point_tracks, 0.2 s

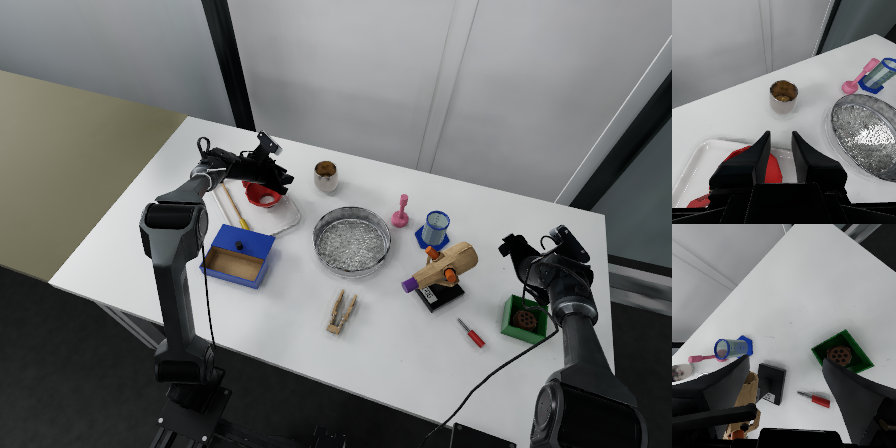R 400 96 854, 15 8 99, 54 83 -14, 91. L -136 -130 1073, 60 2 80, 62 62 -48, 27. Camera 928, -1 -58 -82
0: (542.4, 270.9, 0.736)
1: (506.3, 247.0, 0.862)
2: (537.9, 290.7, 0.846)
10: (251.5, 170.4, 0.978)
11: (290.5, 180.8, 1.062)
12: (281.0, 171.1, 1.085)

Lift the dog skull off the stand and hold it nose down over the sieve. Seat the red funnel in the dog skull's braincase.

0: (531.9, 265.6, 0.734)
1: (492.4, 243.6, 0.859)
2: (521.8, 288.3, 0.846)
10: (238.2, 168.1, 0.982)
11: (278.5, 179.4, 1.065)
12: (269.9, 169.5, 1.088)
